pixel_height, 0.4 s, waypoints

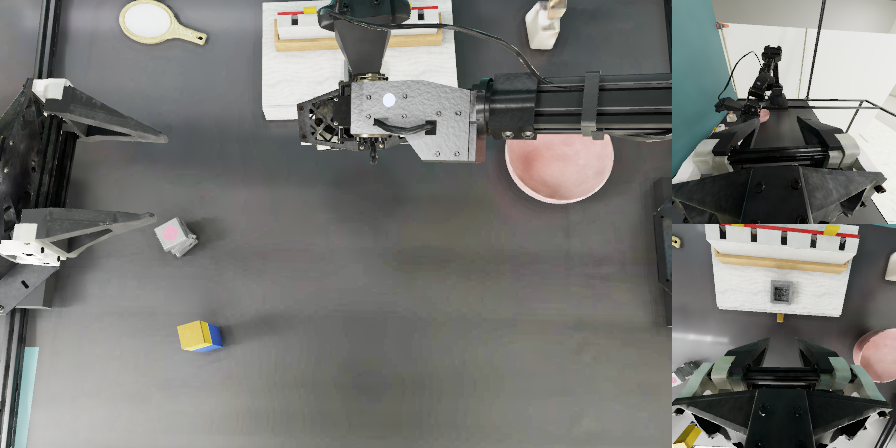R 13 708 297, 0 94 34, 100 -3 7, 40. L -176 497 164, 100 3 -4, -4 -4 -100, 66. Camera 804, -3 97 24, 100 4 0

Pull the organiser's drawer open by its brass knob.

R360115096503506501499 L146176307
